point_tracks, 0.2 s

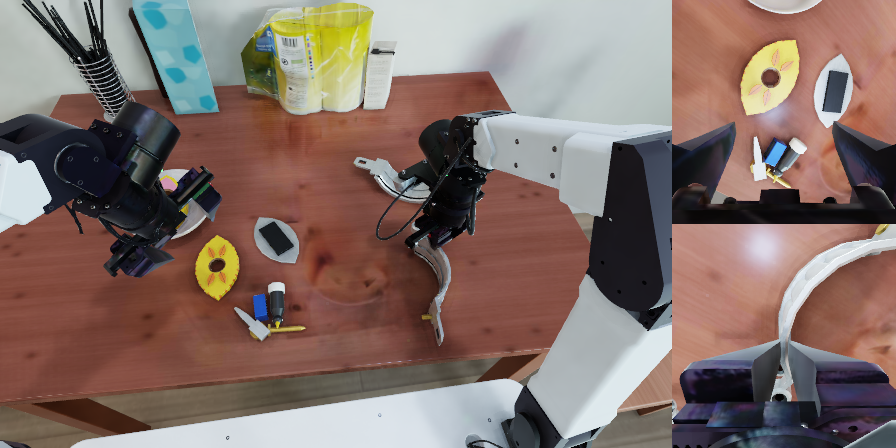R 176 37 670, -1 60 80, -81 46 -36, 6. L -211 18 552, 8 30 95, 68 -72 17, 75. Camera 623, 0 -60 -80
0: (453.9, 200.1, 0.574)
1: (441.8, 241.4, 0.675)
2: (431.2, 248.5, 0.665)
10: (142.5, 208.1, 0.438)
11: (213.2, 213.3, 0.560)
12: (164.5, 260.7, 0.543)

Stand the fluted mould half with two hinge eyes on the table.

0: (453.5, 200.3, 0.576)
1: (446.2, 238.4, 0.680)
2: (426.7, 251.7, 0.663)
10: (142.3, 208.2, 0.438)
11: (213.1, 213.4, 0.560)
12: (164.6, 260.8, 0.544)
